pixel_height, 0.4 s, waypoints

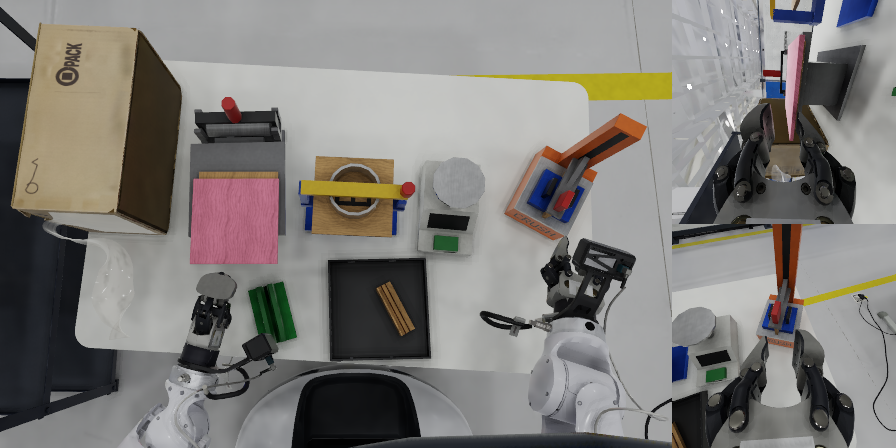R 380 798 99, 26 42 87, 95 1 -30, 31. L -189 846 48, 25 5 97, 8 99 -7, 28. Camera 983, 0 99 17, 100 0 0

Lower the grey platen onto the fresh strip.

R580257188503492499501 L225278129504505504500
